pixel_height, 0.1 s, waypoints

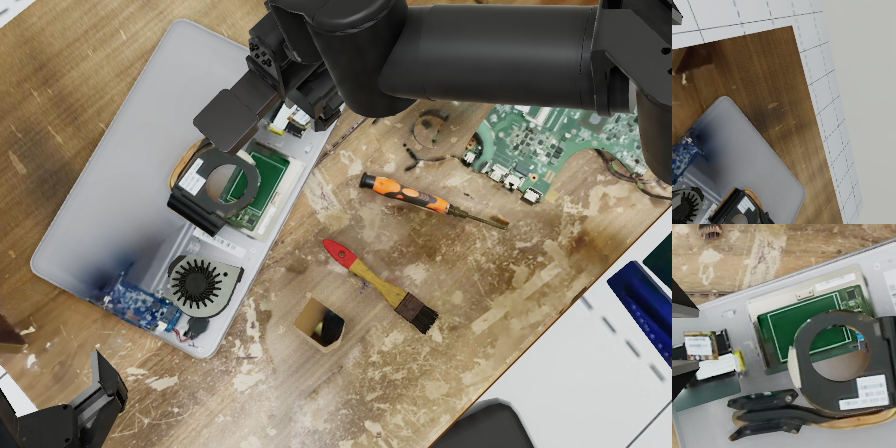R -31 897 352, 0 100 0, -73 1 68, 33. L -269 775 53, -27 59 76, 95 2 32, 107. Camera 944, 0 97 24, 100 0 0

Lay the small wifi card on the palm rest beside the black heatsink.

R354093112501500501501
